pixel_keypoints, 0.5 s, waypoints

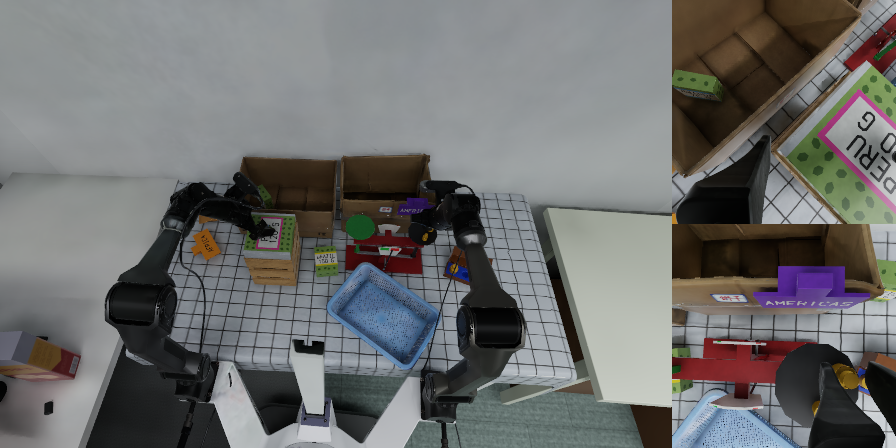R 258 -4 981, -1 14 99, 100 1 1, 29. L -206 -11 978, 47 20 86, 66 57 -49, 100. Camera 1026, 2 -54 -84

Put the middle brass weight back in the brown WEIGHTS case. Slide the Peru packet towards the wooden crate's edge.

R610486500591498500601498500 L392480498438517495413477500
